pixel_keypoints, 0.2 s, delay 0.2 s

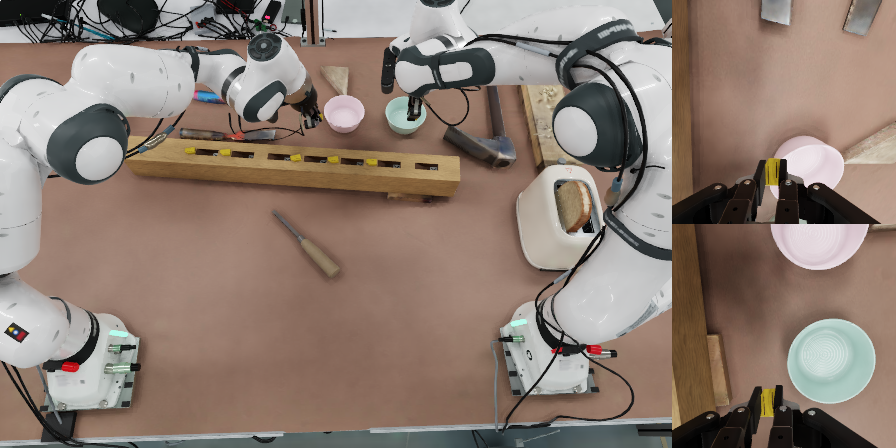R 204 -295 1181, 1 43 91, 11 -90 42, 16. L -52 -296 1202, 25 16 96, -10 -98 19, 16. Camera 1073, 1 -43 -90

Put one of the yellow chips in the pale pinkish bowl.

R582275536576327536575318530 L486298524499316520501326523
